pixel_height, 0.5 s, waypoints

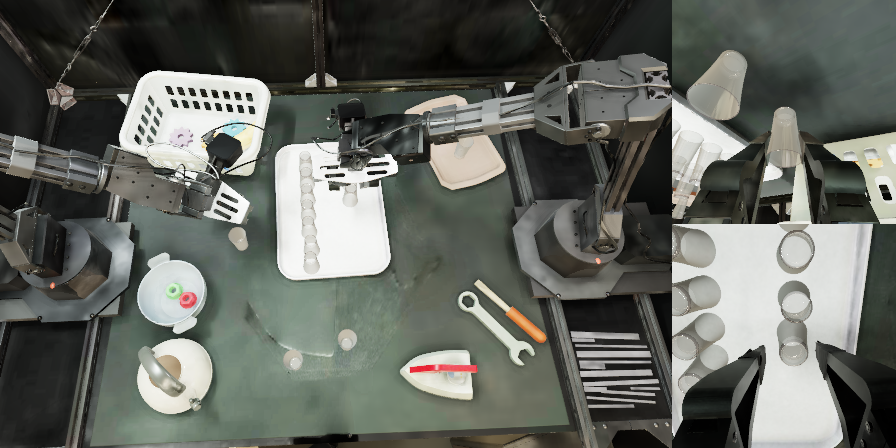R 32 777 432, -6 98 20, 99 4 10, 45. L -203 792 398, 23 89 39, -89 3 46, 32. Camera 842, 0 91 41, 100 0 0

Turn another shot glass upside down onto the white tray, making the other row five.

R377137189534454536501 L228164172484497453495
